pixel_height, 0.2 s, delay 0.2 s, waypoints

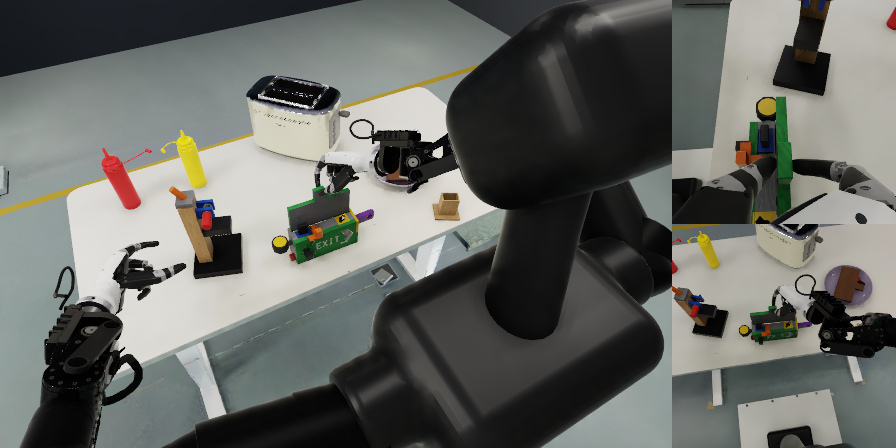R -39 638 649, -69 67 -27, -39 -3 92, 10, tips -21 122 182, -23 158 202, -34 117 152, -55 123 145, -76 129 139. L -305 605 452, 71 14 69, -70 23 68, 90, tips 18 105 167, 18 223 177, 30 145 130, 52 150 125, 74 154 119. Camera 811, 0 75 66, 100 0 0

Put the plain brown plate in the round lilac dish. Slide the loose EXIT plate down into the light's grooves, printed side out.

R319195163500500500490t500500500i500500500 L167255207500500500505t500501500i500500500l500500500
